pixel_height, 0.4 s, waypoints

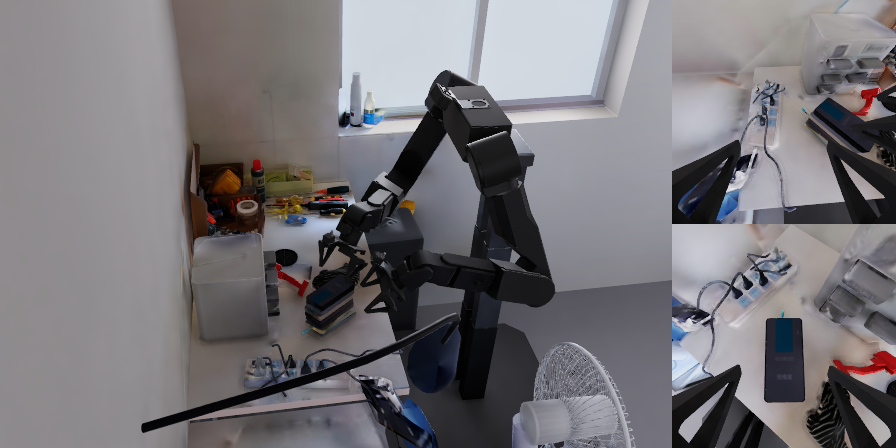R -3 1147 1441, -40 83 -40, -71 -1 70, 99. L 81 1108 1285, -82 56 -5, -7 -1 100, 99. Camera 1337, 0 56 83, 100 0 0

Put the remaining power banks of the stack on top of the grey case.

R341259221498499501501 L367296229500500500499
